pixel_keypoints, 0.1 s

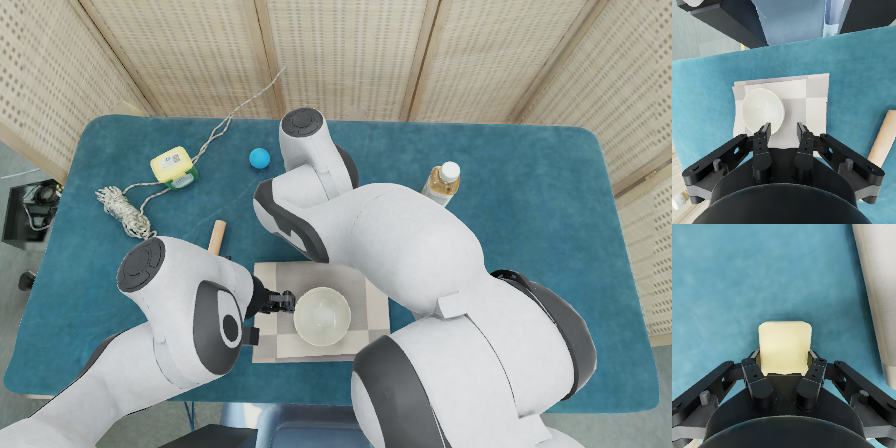R -57 -48 914, -1 36 93, -39 86 -34, 66. L -113 158 714, 34 35 88, -94 10 32, 42. Camera 862, 0 -36 -93

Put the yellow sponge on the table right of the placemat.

R473437501484447502468494500 L407607500426625501457623499
